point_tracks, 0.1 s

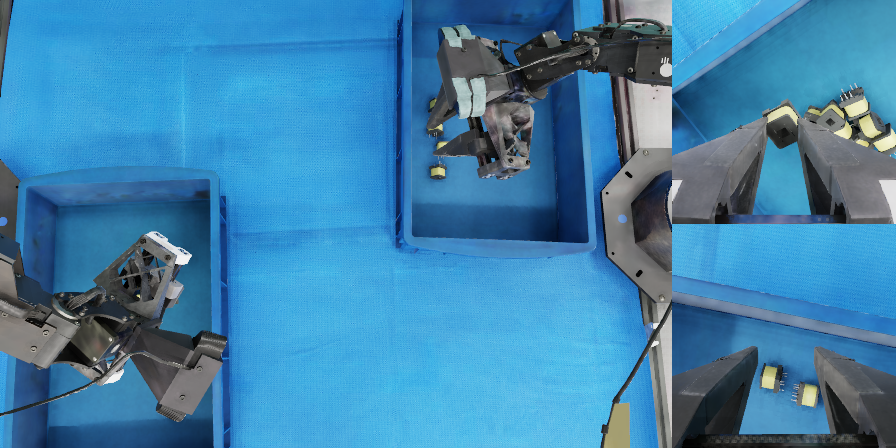R 119 -103 725, -59 29 75, -18 -96 23, 30. L -194 83 689, 15 -1 99, -52 85 9, 14. Camera 802, 4 -21 -98
0: (519.5, 89.7, 0.635)
1: (441.7, 156.4, 0.719)
2: (432.2, 116.9, 0.731)
10: (107.2, 313.8, 0.570)
11: (155.7, 310.4, 0.690)
12: (170.5, 285.0, 0.687)

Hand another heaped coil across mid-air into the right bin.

0: (508.6, 90.8, 0.629)
1: (423.9, 162.3, 0.698)
2: (411.4, 122.0, 0.711)
10: (114.4, 307.4, 0.551)
11: (181.4, 287.7, 0.667)
12: (190.4, 273.5, 0.662)
